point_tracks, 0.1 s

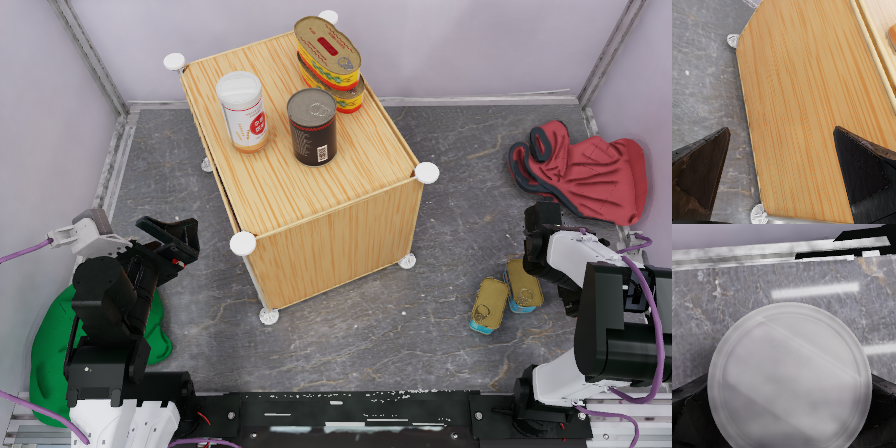R 485 132 952, 87 30 38, -7 85 -51, 64. L -266 17 818, -3 -75 66, 80 -42 -43, 84. Camera 961, -3 -50 -86
0: (549.6, 277.6, 0.906)
1: (591.2, 274.2, 0.974)
2: (599.6, 315.9, 0.931)
10: (154.6, 297.7, 0.738)
11: (192.0, 221.2, 0.795)
12: (149.4, 247.6, 0.840)

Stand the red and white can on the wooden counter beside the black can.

0: (551.5, 274.1, 0.897)
1: (594.6, 274.9, 0.959)
2: (601.1, 307.4, 0.926)
10: (154.6, 297.8, 0.738)
11: (192.0, 221.2, 0.795)
12: (149.4, 247.5, 0.840)
